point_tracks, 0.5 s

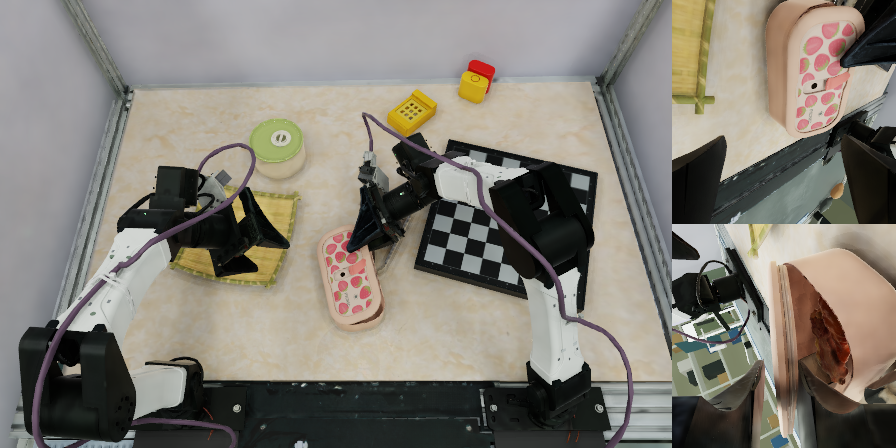R 36 40 984, -84 46 29, 47 36 80, 21. L -122 49 918, 67 6 74, 67 -49 -56, 86. Camera 960, -4 -48 -88
0: (411.7, 215.6, 0.949)
1: (350.4, 241.9, 0.967)
2: (360.1, 249.1, 1.000)
10: (208.0, 250.5, 0.828)
11: (284.9, 237.6, 0.888)
12: (248.7, 265.4, 0.947)

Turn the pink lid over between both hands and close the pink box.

0: (401.5, 209.9, 0.927)
1: (343.9, 242.5, 0.965)
2: (362.5, 249.1, 1.002)
10: (208.1, 250.5, 0.828)
11: (285.0, 237.6, 0.888)
12: (248.7, 265.4, 0.947)
